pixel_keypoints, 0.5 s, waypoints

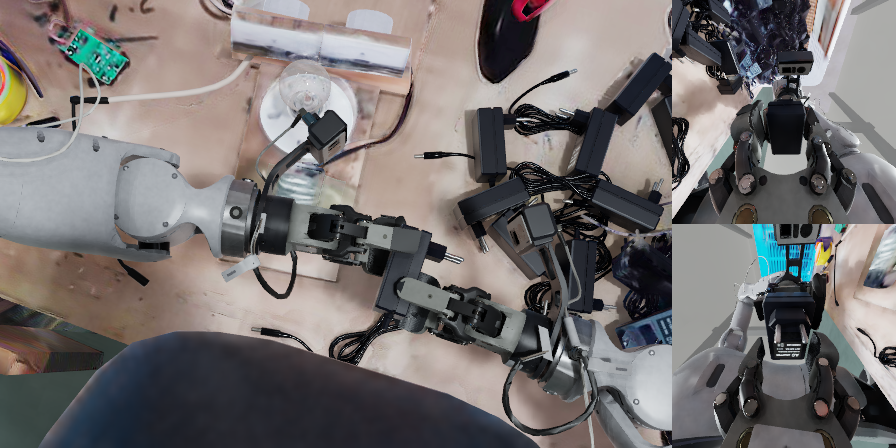R 65 65 789, -93 -37 7, 0 17 99, 61. L 67 20 799, 99 15 -1, 2 -17 -99, 53. Camera 1007, 0 -17 -99

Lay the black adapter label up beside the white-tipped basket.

R685671501569599534567603472 L449503499572527525568534475
